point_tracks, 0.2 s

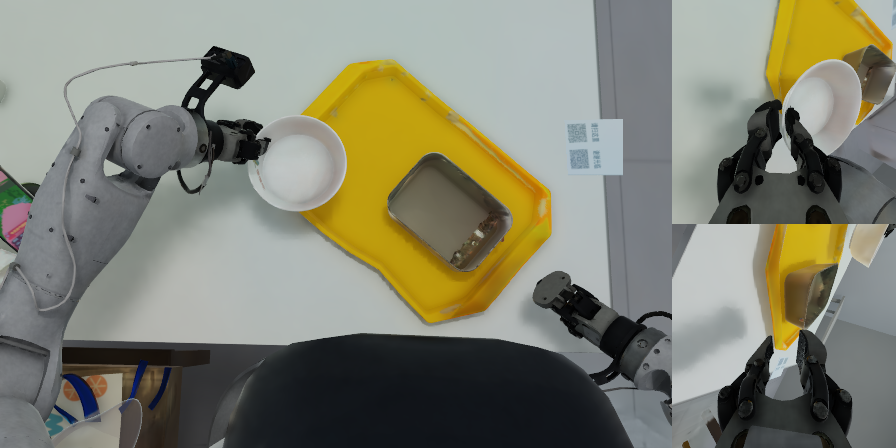R 310 100 956, -60 -44 67, -42 -53 -73, 33. L -113 -119 962, 52 -7 85, 82 34 -47, 4. Camera 1040, 0 -19 -98
0: (617.4, 336.2, 0.876)
1: (548.3, 299.1, 0.975)
2: (541.7, 283.0, 0.937)
10: (204.4, 141.0, 0.860)
11: (266.3, 146.4, 0.957)
12: (253.8, 141.8, 0.968)

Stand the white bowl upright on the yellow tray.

0: (617.5, 336.1, 0.876)
1: (548.5, 299.2, 0.975)
2: (541.7, 282.8, 0.936)
10: (226.8, 128.0, 0.864)
11: (285.1, 134.2, 0.962)
12: (274.6, 130.4, 0.971)
